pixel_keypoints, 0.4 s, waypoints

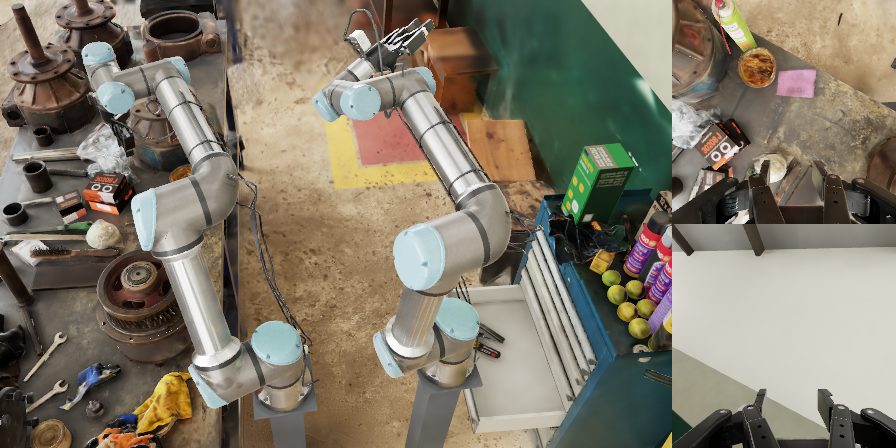R 207 -471 1438, 75 -65 9, 38 31 -87, 56. L -593 -215 1718, -4 65 76, 58 63 -51, 48. Camera 2138, 0 -68 -73

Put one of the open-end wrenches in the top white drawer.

R549250500578203502596204498 L267326492281385494272367491
